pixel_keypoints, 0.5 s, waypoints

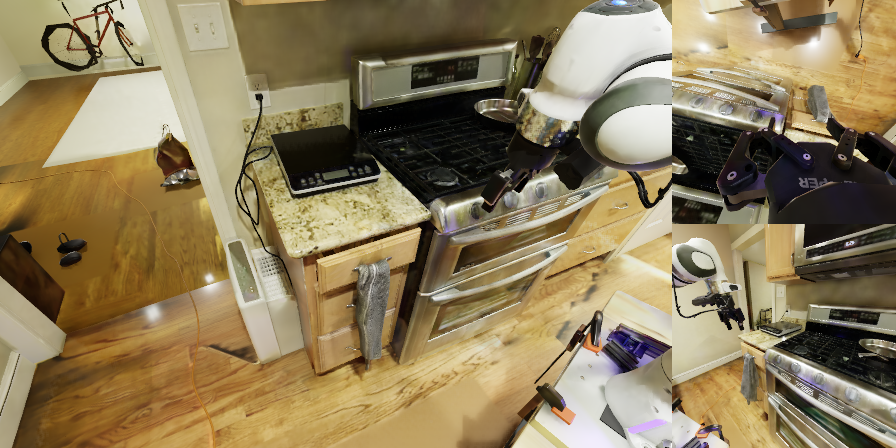R 339 -49 638, 2 61 79, -83 46 -33, 88. Camera 561, -2 -76 -65

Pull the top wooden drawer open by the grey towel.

R581469743589505700554529719
